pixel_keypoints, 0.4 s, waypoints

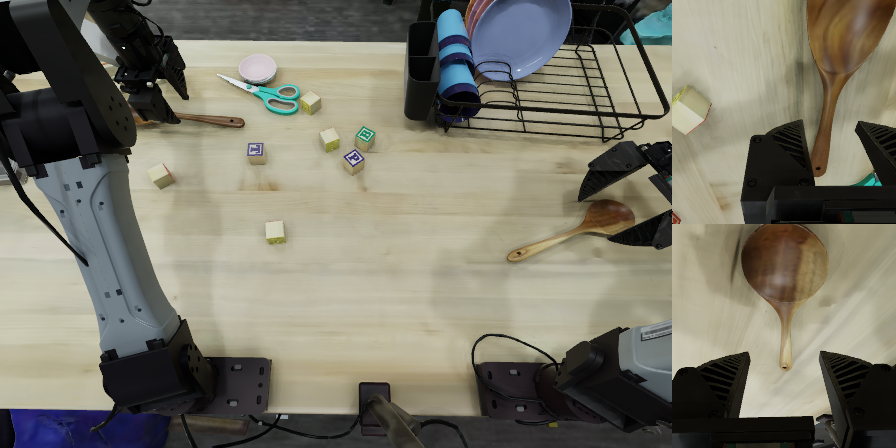R 422 -16 513, -32 49 81, 35 85 -38, 68. L -308 -228 625, 1 38 93, 10 -92 37, 54. Camera 526, 0 -41 -91

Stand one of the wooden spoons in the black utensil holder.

R856412501750452500785519504 L316269566351325549346357564
